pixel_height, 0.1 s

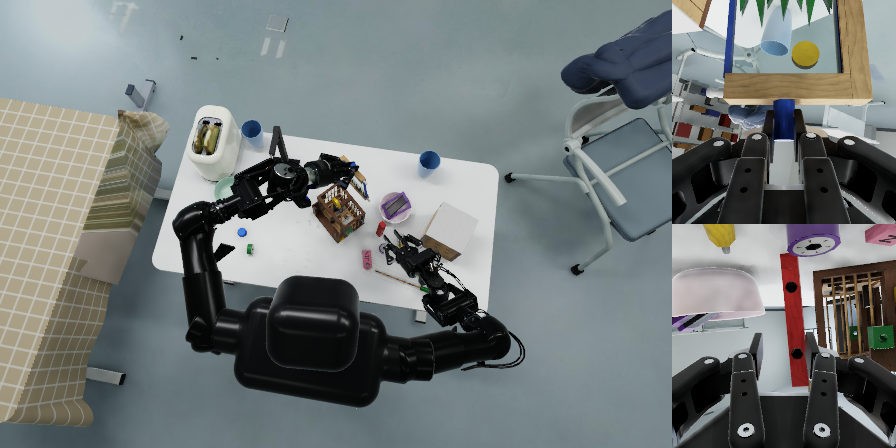R 176 1358 353, -47 38 80, -87 -9 -48, 38. L 40 1109 496, 72 56 41, -59 19 79, 16. Camera 1444, -1 96 28, 100 1 0

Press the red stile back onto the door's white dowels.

R388237079506486492501 L353167335500500500487
